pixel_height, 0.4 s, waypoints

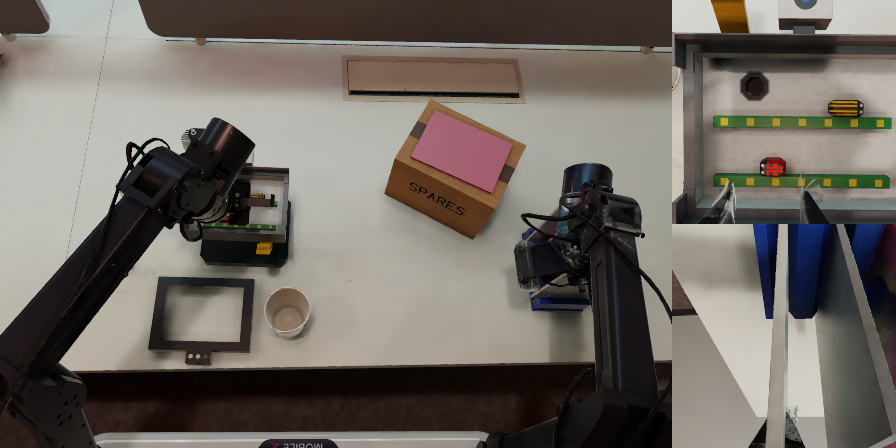R 444 801 287, 49 87 0, 1 -1 100, 5. L -132 767 371, 0 93 37, 100 0 -1, 33. Camera 957, 5 91 41, 100 -6 0

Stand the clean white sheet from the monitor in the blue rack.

R588272150500500501495 L222206190500501499501
